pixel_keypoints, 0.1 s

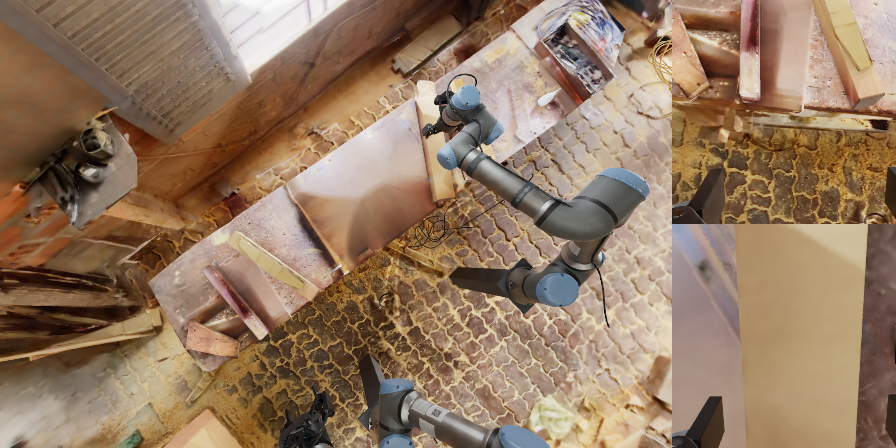R 408 -356 1322, 0 11 99, 99 -14 2, 88. L -95 477 896, -32 -27 91, 76 -65 8, 87. Camera 1370, 0 -12 -99

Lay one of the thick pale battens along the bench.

R610352512587374511613368511
